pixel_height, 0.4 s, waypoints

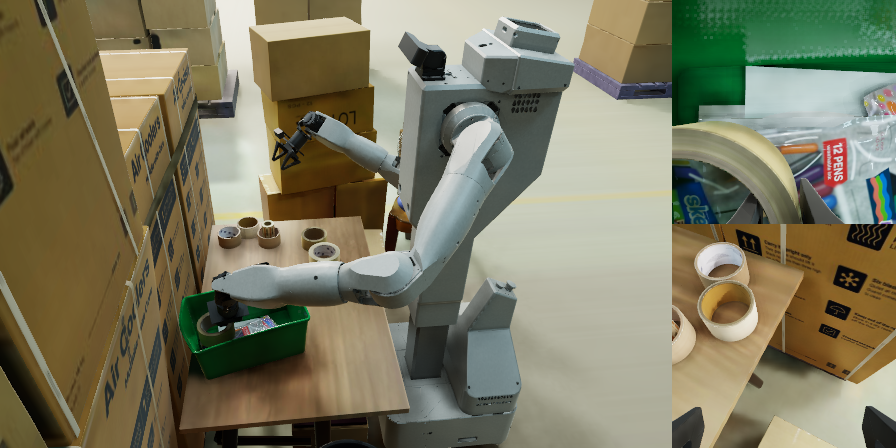R -226 940 1805, -66 65 -39, -51 0 86, 79. L -305 1051 1047, -13 91 39, 94 -2 35, 19. Camera 1161, 0 56 83, 100 0 0

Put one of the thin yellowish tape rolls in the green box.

R279163221500500500501 L228329077500500503481
